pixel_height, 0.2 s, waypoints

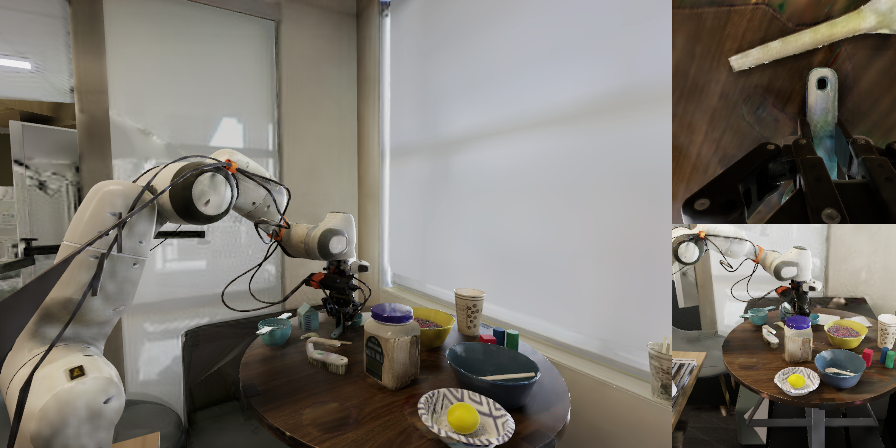R 17 372 956, 2 100 3, -82 0 57, 22. Camera 390, 0 6 100, 100 0 0

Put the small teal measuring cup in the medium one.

R342327020500501500478
